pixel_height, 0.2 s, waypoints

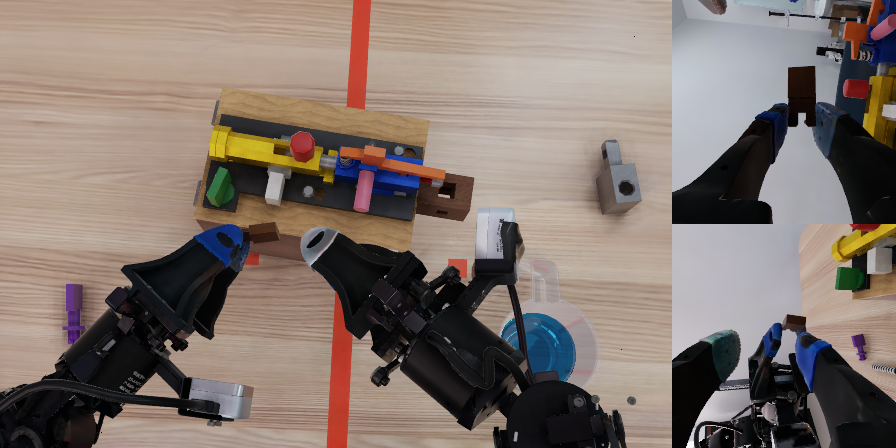R -12 545 118, -73 25 64, 25 96 -9, 37. L -74 579 135, 69 -6 73, 9 100 -1, 17. Camera 819, 0 97 24, 100 0 0

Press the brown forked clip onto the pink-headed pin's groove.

R319252272499500498499 L240233250502503489483
